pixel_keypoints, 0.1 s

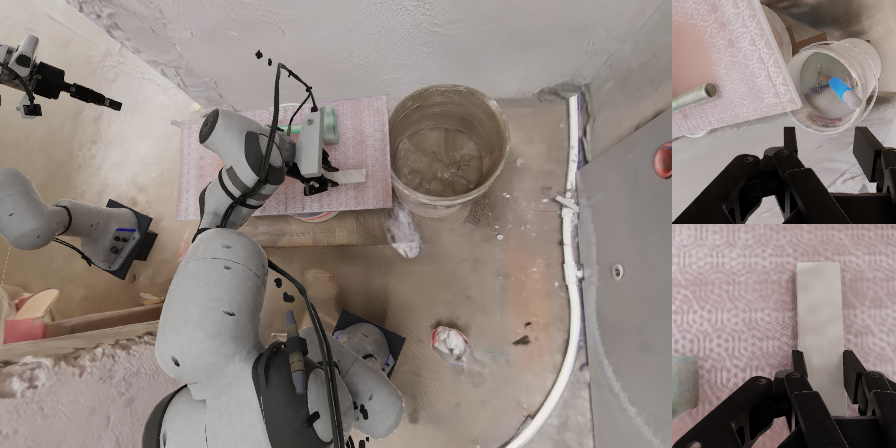R -7 -118 860, 64 16 75, -3 98 -19, 32. L -587 -315 910, 73 20 65, -60 -27 75, 48. Camera 1149, -20 -16 -97

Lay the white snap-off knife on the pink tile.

R460413509494412510494452507 L225293500280324503283324497
